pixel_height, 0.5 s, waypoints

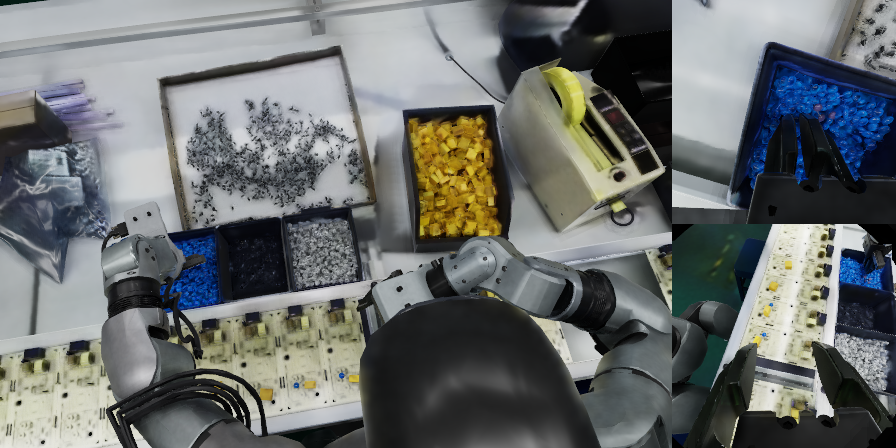R 48 620 110, -69 67 -29, -38 1 93, 49. L -267 753 232, -17 95 26, 91 4 42, 6. Camera 798, 0 93 37, 100 0 0

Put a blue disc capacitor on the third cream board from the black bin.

R374321181502501500501 L170262055501499500496
